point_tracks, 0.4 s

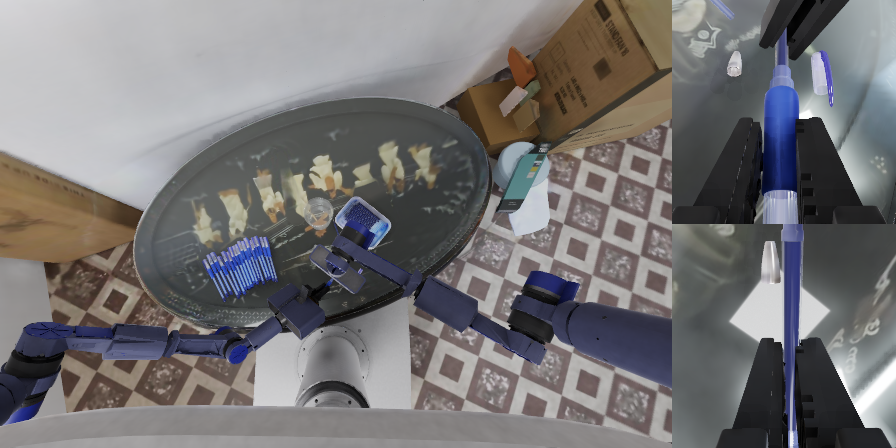R 3 144 863, 0 23 97, 80 59 -14, 3. L -35 190 857, 71 -42 56, 70 40 -59, 10. Base. Head 0 76. Camera 932, 0 -22 -97
0: (337.1, 269.3, 0.746)
1: (333.9, 270.3, 0.865)
2: (340.1, 275.1, 0.861)
10: (291.5, 312.6, 0.789)
11: (327.5, 291.3, 0.848)
12: (320.8, 285.9, 0.865)
base: (0.000, 0.000, 0.000)
head: (0.000, 1.324)

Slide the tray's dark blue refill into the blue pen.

0: (336.0, 270.6, 0.745)
1: (330.9, 269.8, 0.865)
2: (341.2, 277.7, 0.859)
10: (291.5, 312.7, 0.789)
11: (326.4, 290.4, 0.851)
12: (321.8, 286.8, 0.863)
base: (0.000, 0.000, -0.001)
